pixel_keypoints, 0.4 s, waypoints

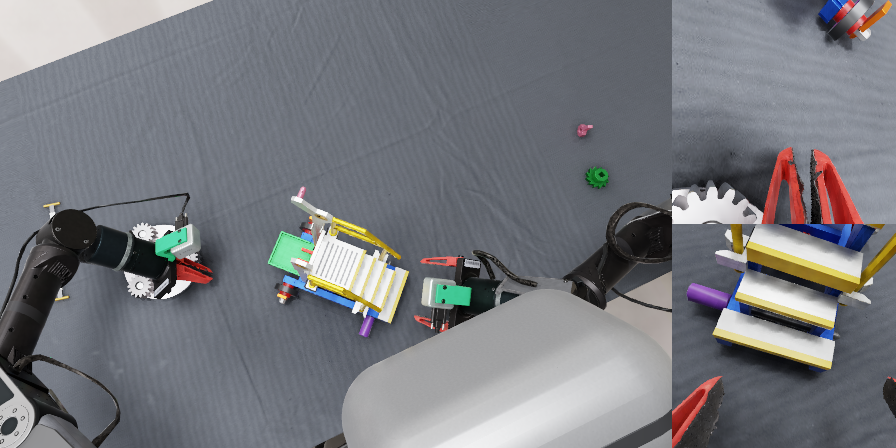R 152 109 837, -67 -3 74, 12 -99 6, 89. L -232 90 883, 70 31 64, 22 76 -61, 5. Camera 923, 0 -23 -97

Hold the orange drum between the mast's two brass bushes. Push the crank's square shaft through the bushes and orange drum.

R666604489603637501603547493 L294560488359602489355576501
